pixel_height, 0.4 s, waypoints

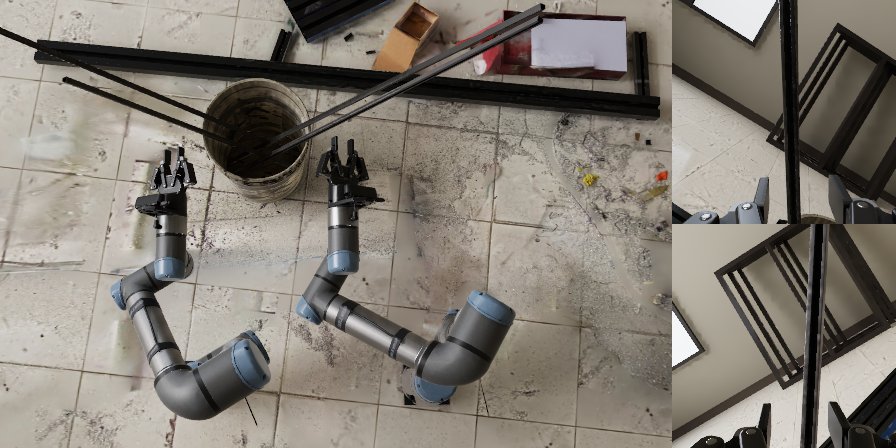R 59 1832 584, 0 0 100, 86 51 0, 44. L -368 1905 577, -1 0 100, 84 -54 1, 44. Camera 2386, 2 98 20, 100 -2 0

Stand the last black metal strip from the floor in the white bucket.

R343155554500500500501 L174153481500500500499
